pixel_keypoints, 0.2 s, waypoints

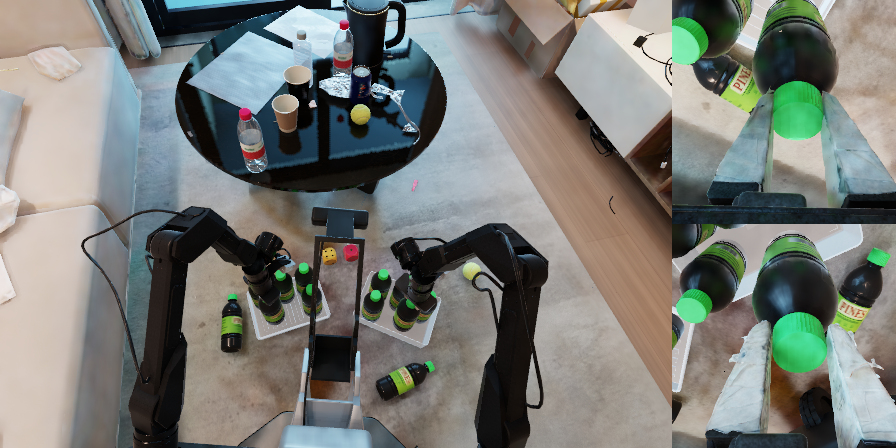R 214 216 1079, 6 48 87, 67 63 -40, 30. L -200 209 1116, 0 53 85, 71 60 -37, 30. Camera 1309, 2 -53 -85

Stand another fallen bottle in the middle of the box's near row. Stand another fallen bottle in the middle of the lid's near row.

R571580520563595517572611520 L436580510445614509439598509
